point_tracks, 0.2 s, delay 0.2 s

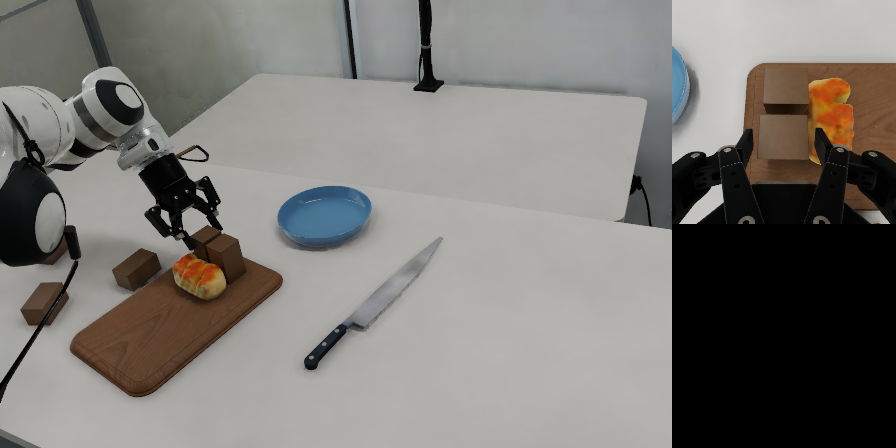R -245 25 1185, 53 84 12, -63 49 -60, 63. Camera 738, -12 -82 -56
0: (168.8, 182.9, 1.171)
1: (221.5, 226.3, 1.210)
2: (187.7, 248.6, 1.160)

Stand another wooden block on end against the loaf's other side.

0: (159.9, 168.9, 1.160)
1: (213.5, 212.6, 1.203)
2: (179.4, 235.0, 1.150)
